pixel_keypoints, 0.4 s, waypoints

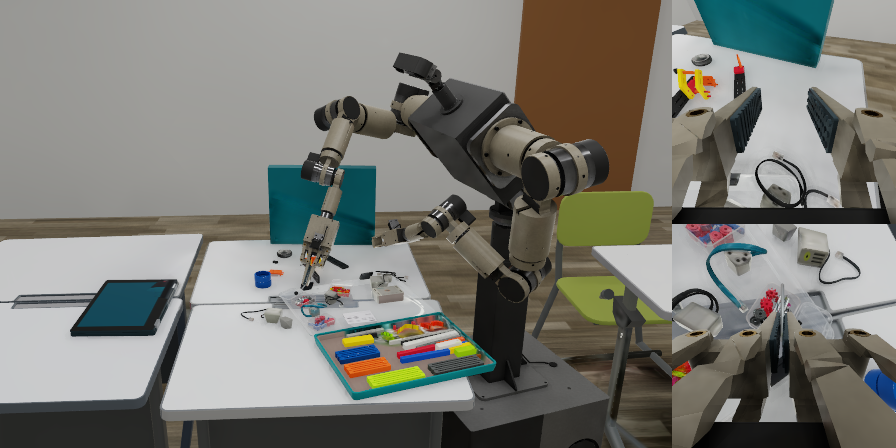R -82 155 1834, -29 92 -25, -96 -27 12, 3. L 137 54 1972, -34 15 93, 93 -12 36, 38. Camera 833, 0 -94 -34

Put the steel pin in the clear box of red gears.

R483530497473591496468588495 L562519500555525501536529499
